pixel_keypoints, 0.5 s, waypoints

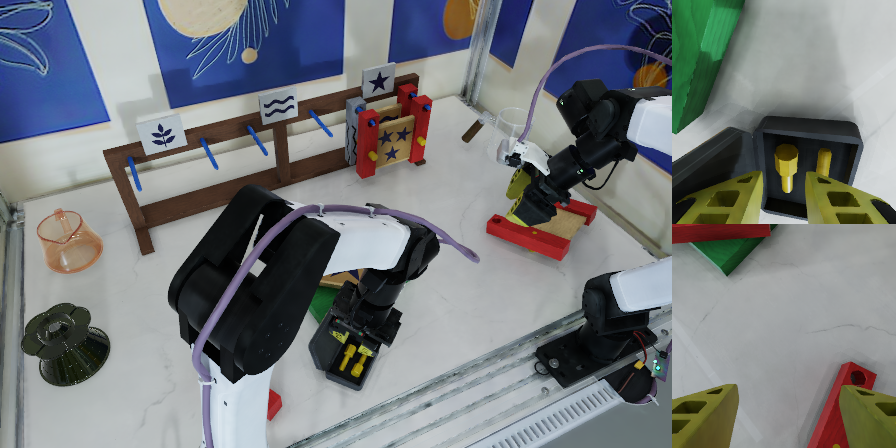R 305 -32 819, -54 50 67, 26 -66 71, 55. L 28 186 746, -20 67 71, 88 45 -18, 22. Camera 693, 0 -71 -70

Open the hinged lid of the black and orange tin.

R736412499675495497675452502 L534615497526683501505668499
